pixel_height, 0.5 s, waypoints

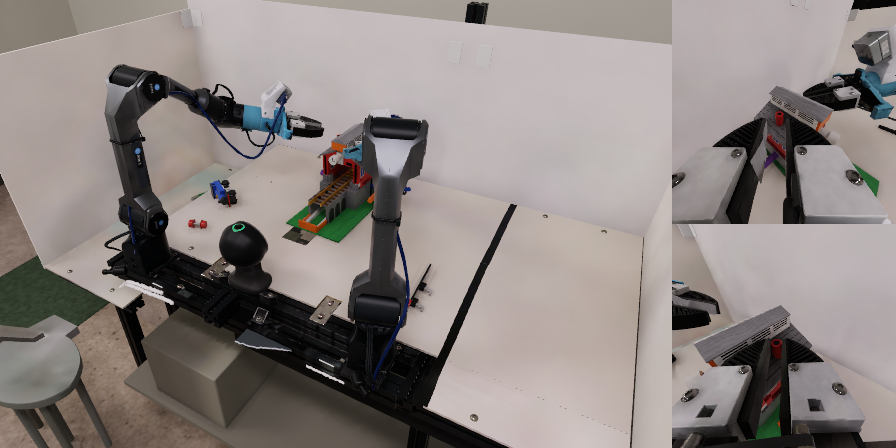R 79 526 1117, -23 26 94, 97 1 23, 14. L -49 500 1157, 94 26 22, 23 0 -97, 22. Camera 840, 0 57 82, 100 0 0

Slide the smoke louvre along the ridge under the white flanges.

R367144316501500500513 L316128351514499499478
